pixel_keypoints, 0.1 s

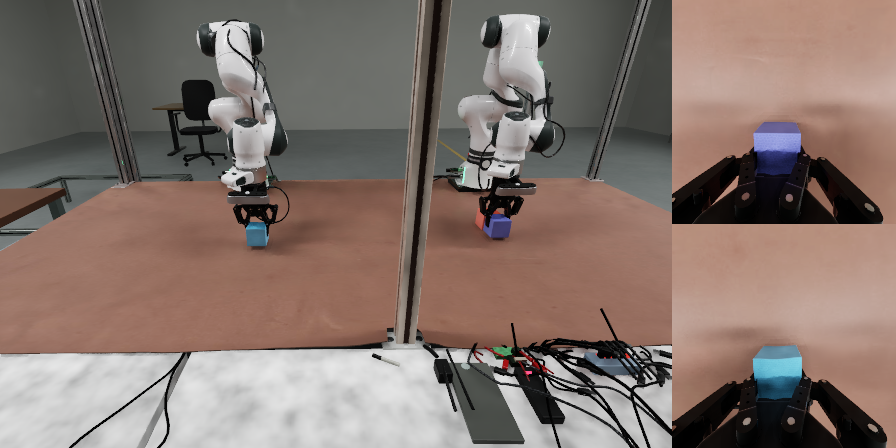R -253 28 1167, -1 91 41, -100 0 -3, 54. L 538 0 1206, 1 91 41, -100 2 -3, 54. Camera 537, 0 -91 -40

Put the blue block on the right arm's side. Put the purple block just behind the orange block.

R417465500426517499415517500 L667453507655503507665503506
